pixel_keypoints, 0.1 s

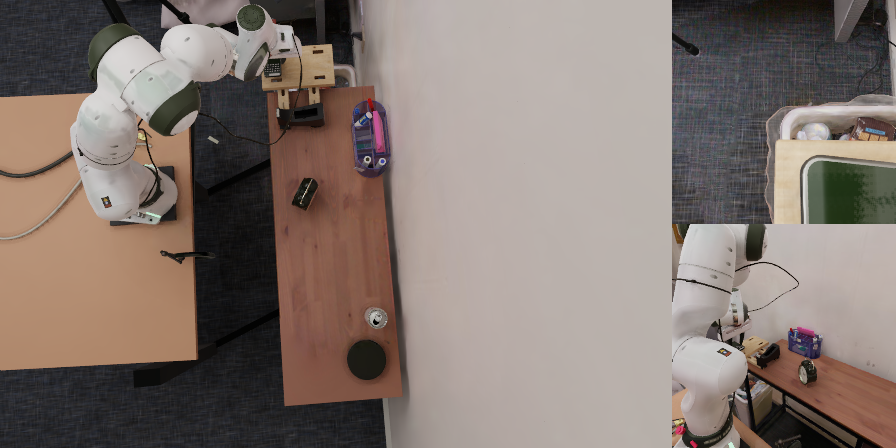R -204 -516 1459, -2 -8 100, 100 -6 2, 58. Camera 1456, 1 -14 -99

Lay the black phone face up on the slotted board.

R432241504431260504442259503
